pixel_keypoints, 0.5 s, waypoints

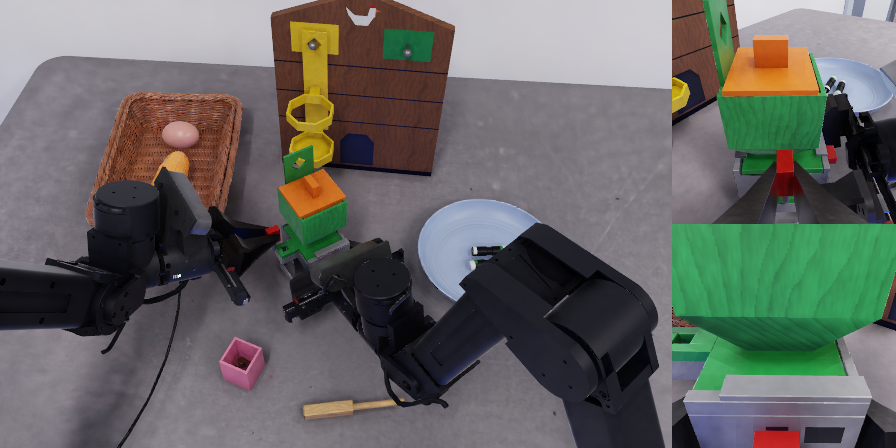R -26 38 866, -50 -51 70, 86 -39 34, 60. L -82 16 791, 82 -18 55, 51 65 -56, 9. Camera 743, 0 -64 -77

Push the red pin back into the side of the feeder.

R529621500469551508493533492 L349545508444520509437504502
